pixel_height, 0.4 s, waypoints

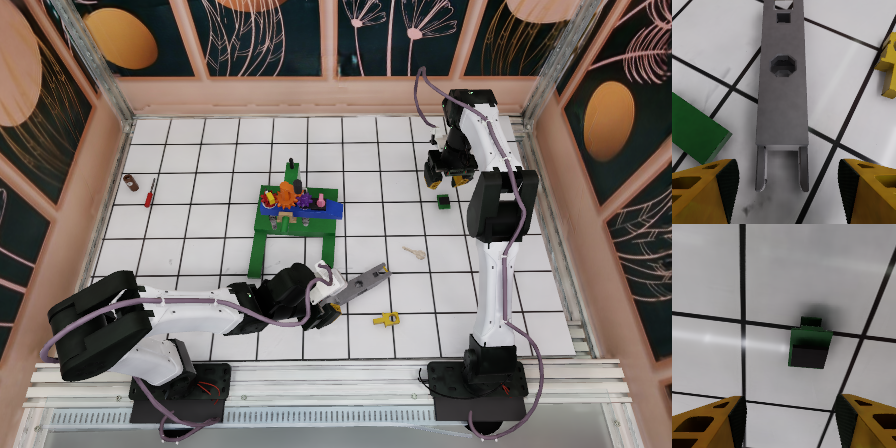R 271 883 615, -4 99 -11, 99 5 14, 47. L -10 909 332, 61 71 36, 51 -1 -86, 51. Camera 967, 1 87 49, 100 -1 0

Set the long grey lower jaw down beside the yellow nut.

R451183081497510493501 L328298057498500499501
